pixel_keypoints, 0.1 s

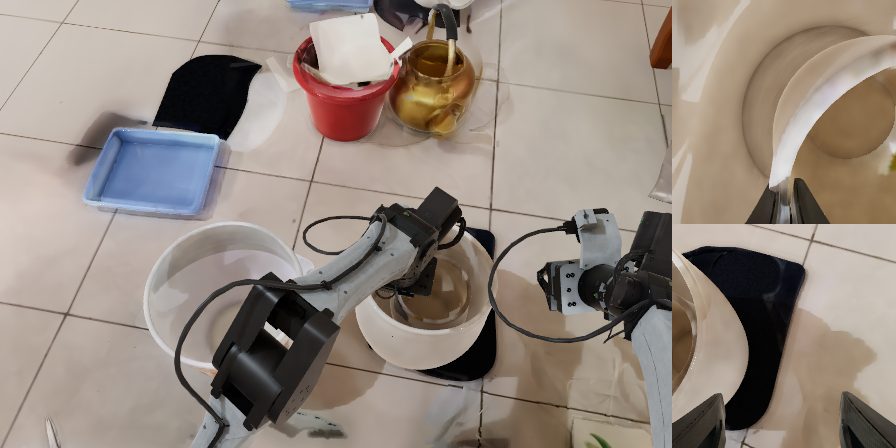R 331 75 765, -11 -8 99, 99 -10 10, 58. L 108 102 897, 6 35 94, 97 21 -14, 8. Camera 968, 0 -52 -85

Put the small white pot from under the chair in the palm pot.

R776601500698580500750571500 L565563509566595507555590506
